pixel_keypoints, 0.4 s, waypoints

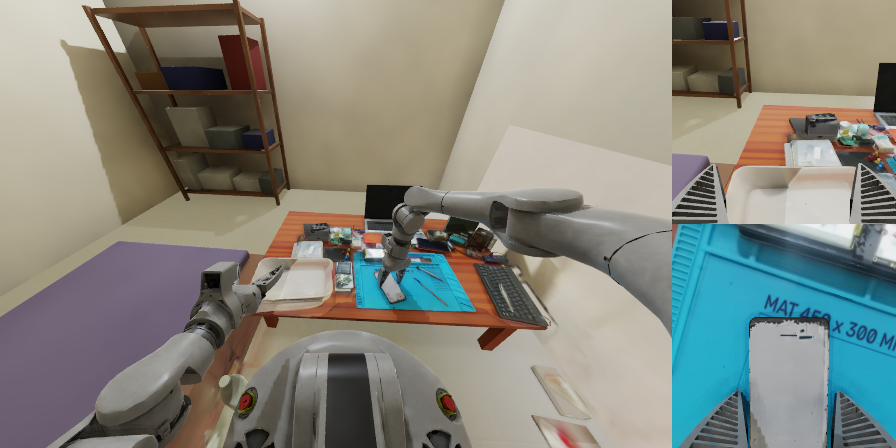R 225 247 794, 0 81 59, 96 -16 22, 80. L -221 128 548, 1 -25 97, 100 0 -1, 119. Base. Camera 689, 0 -81 -59

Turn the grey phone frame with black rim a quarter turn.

R558559498541592498564584501 L404602500 B500500501
